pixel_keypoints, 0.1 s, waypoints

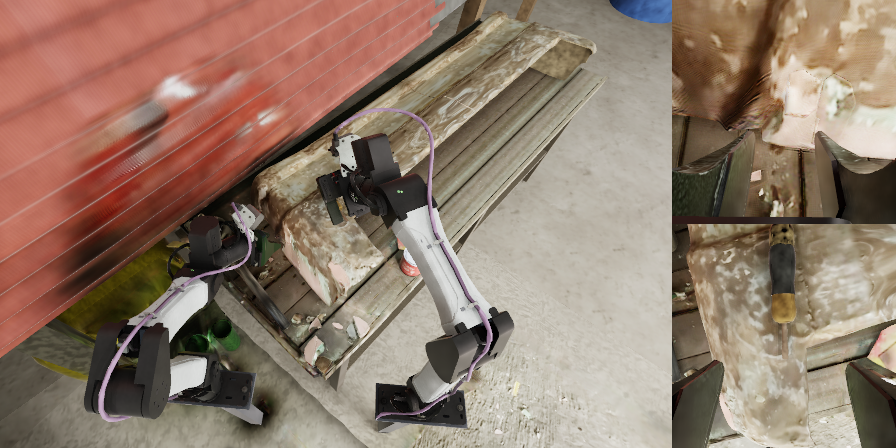R 27 -48 814, -37 -15 92, 86 -41 29, 86. L -167 40 942, 68 -38 62, 71 56 -43, 43. Camera 965, 3 -54 -84

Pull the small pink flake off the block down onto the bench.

R536476503489483502533453504 L399553509446534504434514501
